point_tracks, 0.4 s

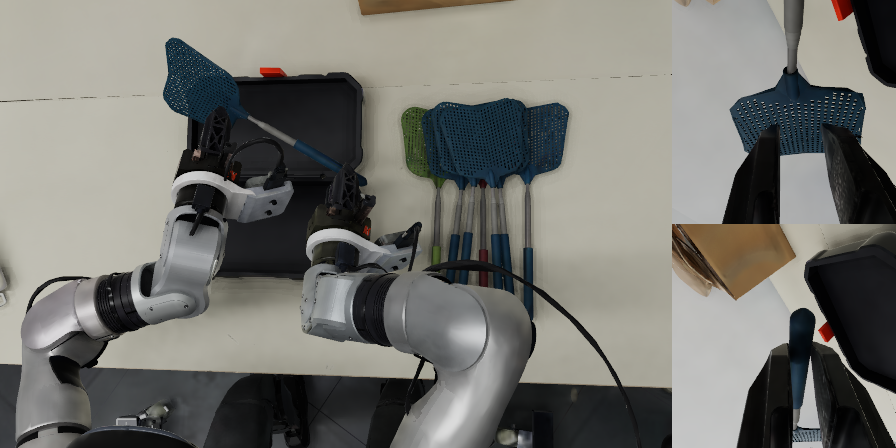R 10 -55 750, 9 -80 59, -36 53 77, 12. L -133 -113 733, 4 -80 60, -35 55 76, 23. Camera 864, -17 -22 -96
0: (334.9, 263.4, 0.679)
1: (349.7, 168.0, 0.738)
2: (339.5, 184.1, 0.762)
10: (199.8, 206.8, 0.661)
11: (213.9, 135.6, 0.750)
12: (222.0, 110.1, 0.717)

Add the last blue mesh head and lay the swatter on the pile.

0: (356.3, 280.0, 0.653)
1: (382.6, 194.5, 0.727)
2: (372.0, 203.5, 0.741)
10: (143.4, 209.0, 0.638)
11: (174.5, 148.9, 0.738)
12: (177.8, 115.8, 0.703)
